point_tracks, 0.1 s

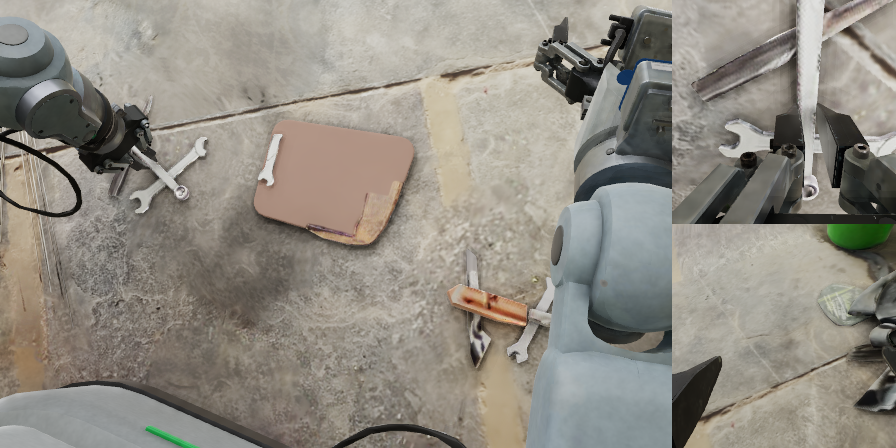R 266 -182 633, 26 -69 68, 97 20 -17, 101. L -250 -84 912, 14 18 97, 70 -71 3, 12. Camera 855, -13 -18 -97
0: (625.4, 101.1, 0.551)
1: (555.5, 18.0, 0.643)
2: (690.5, 38.3, 0.623)
10: (107.3, 133.9, 0.795)
11: (157.6, 153.3, 0.912)
12: (140.9, 170.0, 0.911)

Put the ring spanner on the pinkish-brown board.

10: (98.1, 127.9, 0.772)
11: (147.8, 151.7, 0.889)
12: (137.0, 162.5, 0.889)
